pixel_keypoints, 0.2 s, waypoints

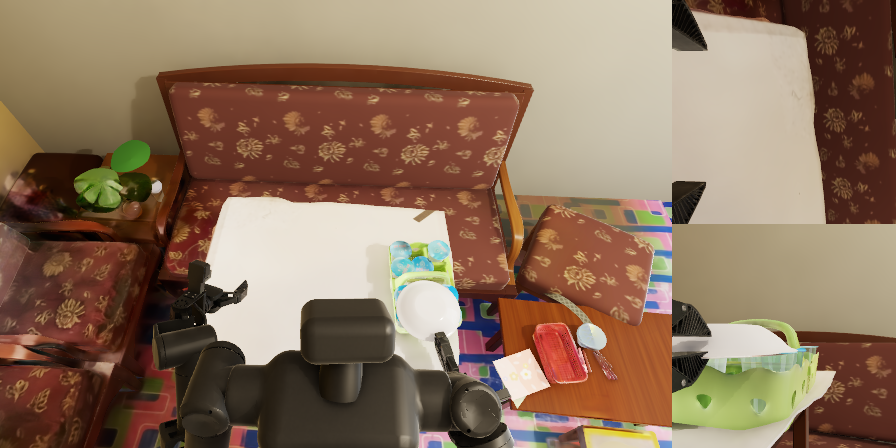R 294 324 1159, -20 -83 53, -1 54 84, 14. L -307 152 1193, 26 -32 91, 95 24 -19, 108. Camera 1232, 0 -55 -84

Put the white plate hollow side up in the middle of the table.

R619730483605663490603666480
